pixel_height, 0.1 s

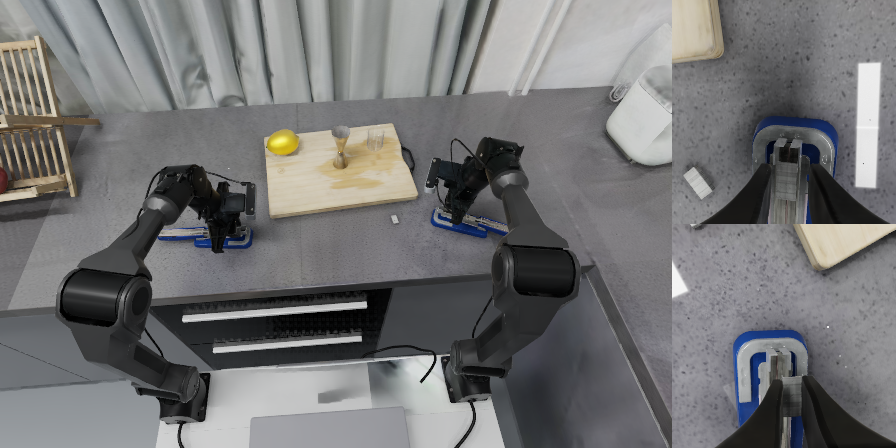R 261 717 543, -11 96 25, 31 -20 93, 11. L -237 736 483, 17 97 17, 4 17 -99, 19. Camera 781, -1 83 56, 100 1 0

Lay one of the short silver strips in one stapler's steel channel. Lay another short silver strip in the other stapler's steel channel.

R448206050498500500489 L231216084505493498499
